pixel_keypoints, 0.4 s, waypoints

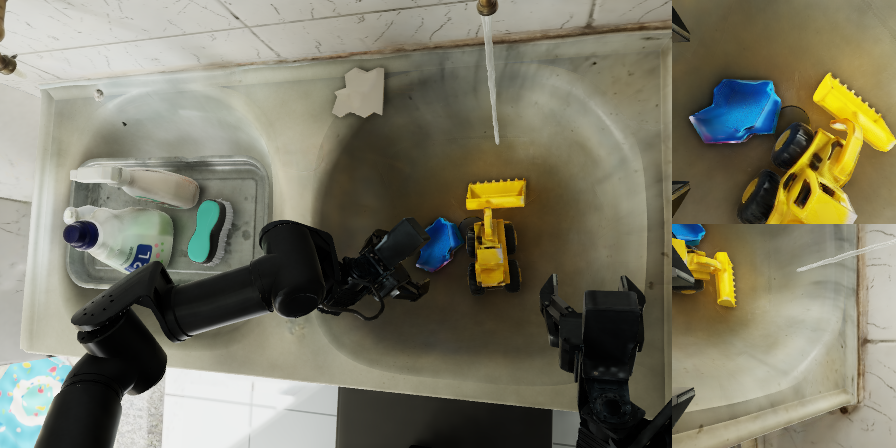R 325 78 705, 25 -64 73, 95 0 -32, 74. L 130 65 981, 57 -14 81, 58 77 -27, 96. Camera 1077, -32 -10 -94

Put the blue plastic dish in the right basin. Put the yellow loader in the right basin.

R759702500709588502791592500 L502592400566610407522524412
